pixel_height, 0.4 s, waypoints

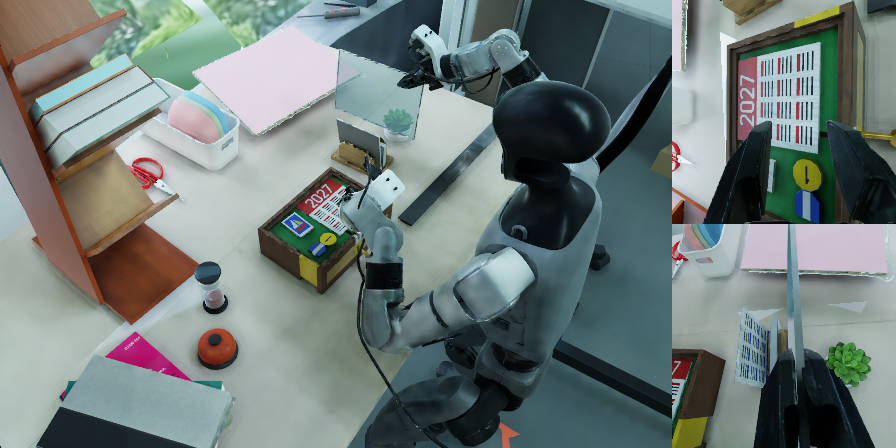R 136 806 1060, -72 59 36, 55 16 82, 4. L 37 888 794, -5 72 69, 64 56 -53, 34. Camera 1012, 0 76 65, 100 0 0

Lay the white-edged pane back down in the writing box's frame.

R402081212501500502496 L355210123500500500499
